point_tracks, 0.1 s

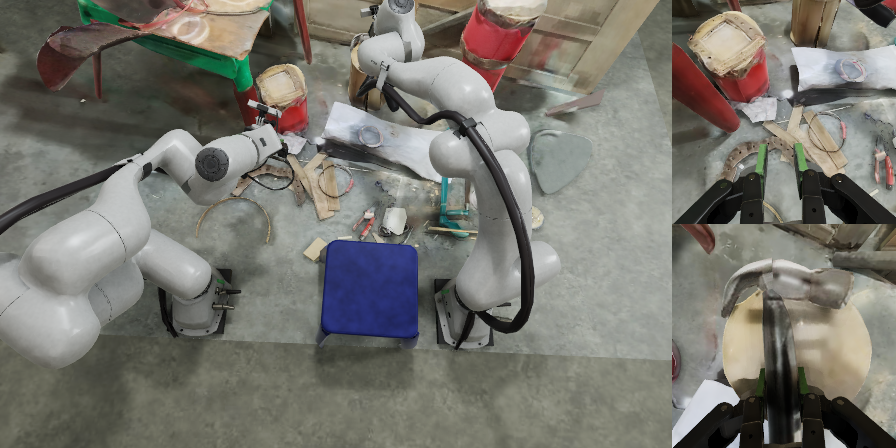R 126 -560 1341, -12 3 99, 95 -28 13, 32. L -171 -231 1094, 22 -33 92, 94 33 -11, 30. Camera 1274, 2 -35 -94
0: (380.9, 43.9, 1.222)
1: (365.5, 62.5, 1.338)
2: (379.7, 59.1, 1.344)
10: (257.4, 148.0, 0.984)
11: (283.2, 144.3, 1.091)
12: (266.7, 138.8, 1.096)

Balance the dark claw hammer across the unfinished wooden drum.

0: (382.9, 41.7, 1.226)
1: (370.6, 58.6, 1.343)
2: (378.0, 56.8, 1.347)
10: (257.4, 148.0, 0.984)
11: (283.2, 144.2, 1.091)
12: (266.7, 138.7, 1.096)
